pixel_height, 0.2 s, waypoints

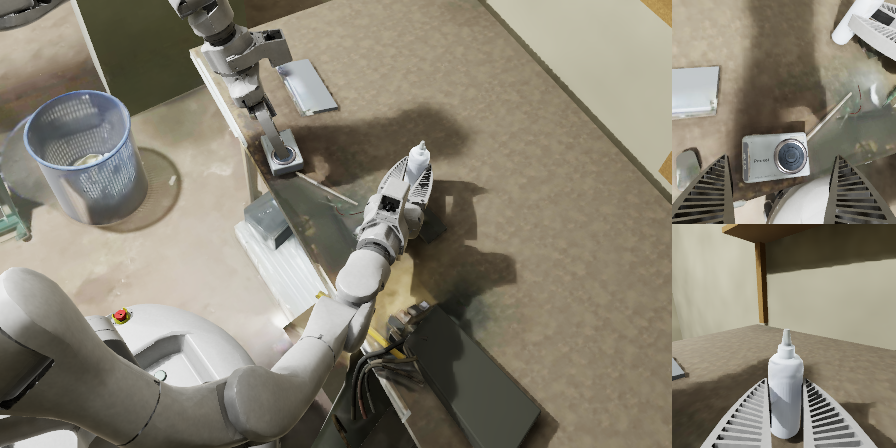R 163 1059 811, 36 21 91, 93 0 -37, 37. L -104 1052 889, 33 94 -11, 24 -19 -95, 119. Camera 1127, 1 84 54, 100 -1 0

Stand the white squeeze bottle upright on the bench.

R414170063500499500493 L280131077506505511500
